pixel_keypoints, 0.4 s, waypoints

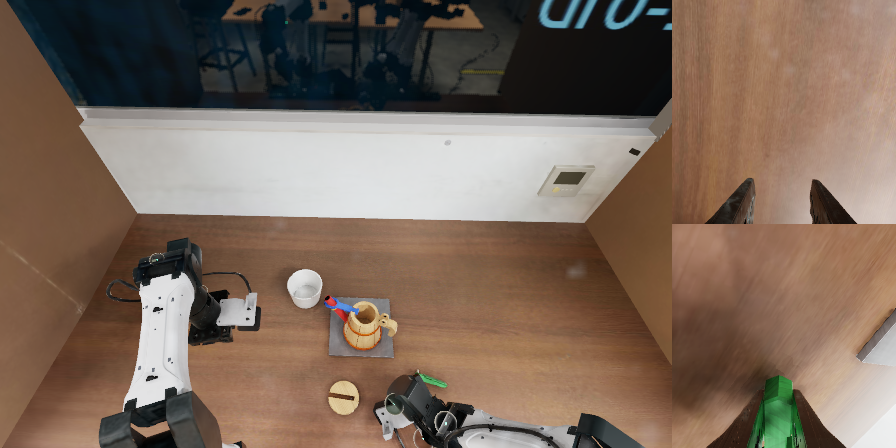R 175 395 816, -5 6 100, -47 -88 3, 12. L -226 231 709, 20 63 75, 8 75 -65, 26. Camera 889, 1 -66 -75

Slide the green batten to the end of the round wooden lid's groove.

R599759464579735467576723468 L365625500392680497395645503
